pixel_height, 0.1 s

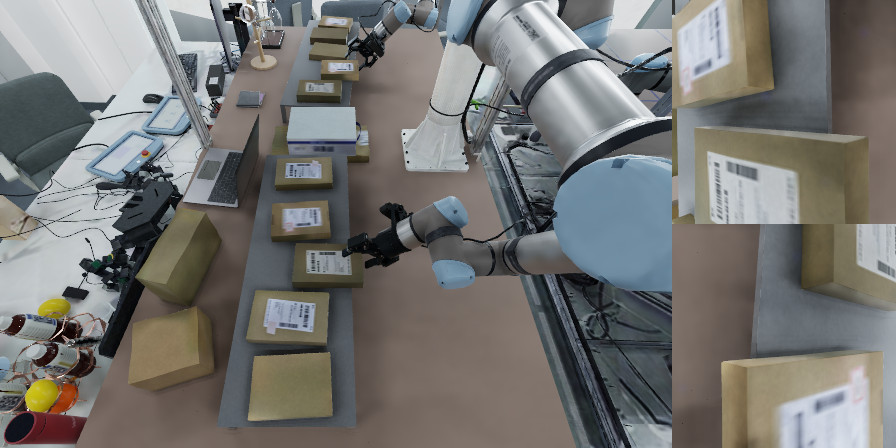R 74 768 1495, -68 73 0, -73 -68 1, 87. L 48 768 422, -69 73 2, 73 69 -1, 88. Camera 918, 0 81 58, 100 0 0

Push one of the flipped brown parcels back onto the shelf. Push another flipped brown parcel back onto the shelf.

R338063151500500500501 L335259153500501499500
